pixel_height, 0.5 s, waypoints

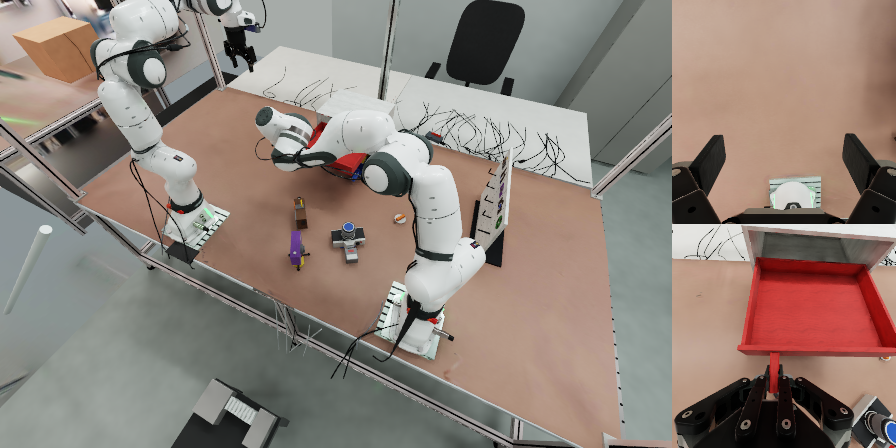R -146 832 954, 24 87 42, 88 -1 -47, 15. L -409 617 1300, -2 100 -3, 87 0 -50, 88. Camera 1069, 0 81 59, 100 0 0

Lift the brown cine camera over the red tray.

R301159238502500500530
